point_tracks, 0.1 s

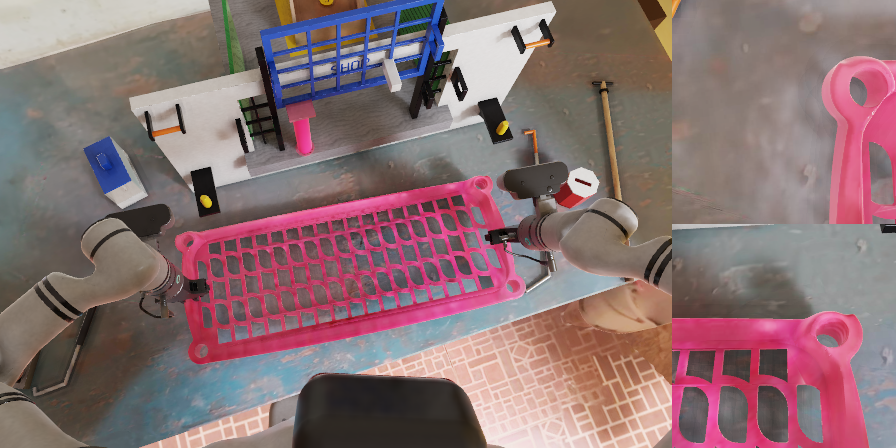R 305 17 961, -7 3 100, 98 -20 7, 16. L -261 129 928, 0 30 95, 98 -20 6, 16. Camera 992, 0 -29 -96
0: (530.3, 232.7, 0.842)
1: (492.4, 235.3, 0.960)
2: (511.1, 231.3, 0.962)
10: (168.2, 283.7, 0.813)
11: (199.1, 294.6, 0.929)
12: (179.0, 298.7, 0.926)

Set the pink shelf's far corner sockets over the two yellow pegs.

0: (553.9, 216.2, 0.820)
1: (516.5, 220.1, 0.939)
2: (527.1, 217.7, 0.941)
10: (183.0, 279.0, 0.787)
11: (208.4, 290.8, 0.902)
12: (196.9, 293.5, 0.901)
